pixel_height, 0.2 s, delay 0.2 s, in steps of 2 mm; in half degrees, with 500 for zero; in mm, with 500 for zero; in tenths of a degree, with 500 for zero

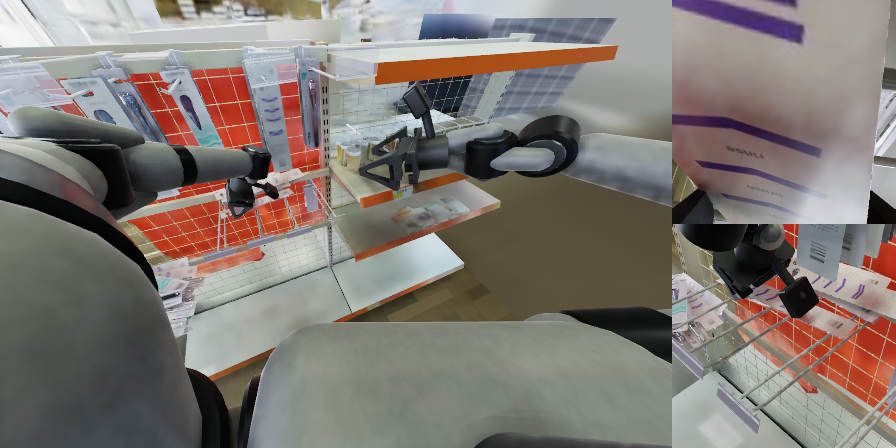R 71 201 372, -88 31 36, 38 1 93, 89. L -313 419 465, -45 89 -8, 39 12 -92, 49. Base. Camera 1221, 0 72 69, 100 0 0

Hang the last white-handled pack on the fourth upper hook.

R371160510500500500500 L235211402500500501499
